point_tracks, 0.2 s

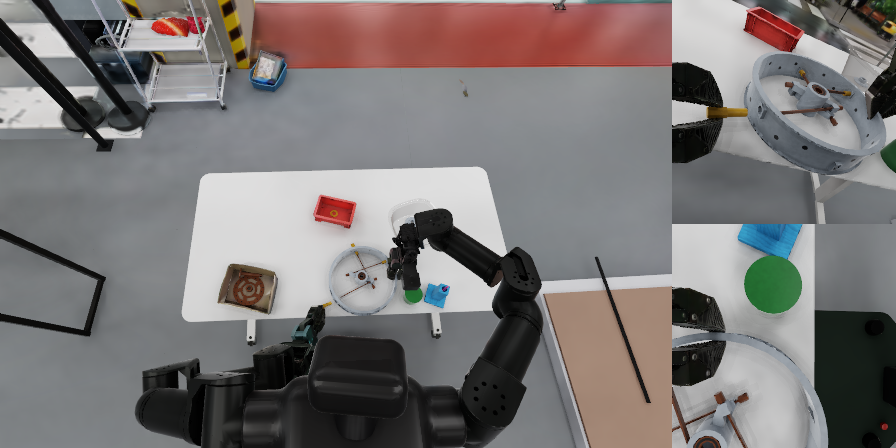R 211 188 1213, -2 57 82, -100 2 -4, 8. L -50 290 1172, 32 -44 84, 30 88 36, 12. Camera 1227, 2 -41 -91
0: (401.7, 261.1, 1.114)
1: (399.7, 277.3, 1.213)
2: (391.7, 277.5, 1.212)
10: (307.6, 334.3, 1.072)
11: (322.7, 312.9, 1.178)
12: (319.7, 305.3, 1.167)

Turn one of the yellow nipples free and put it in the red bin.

0: (401.7, 261.1, 1.114)
1: (398.5, 277.3, 1.213)
2: (392.9, 277.4, 1.213)
10: (306.8, 334.3, 1.070)
11: (321.5, 311.5, 1.174)
12: (319.6, 306.8, 1.167)
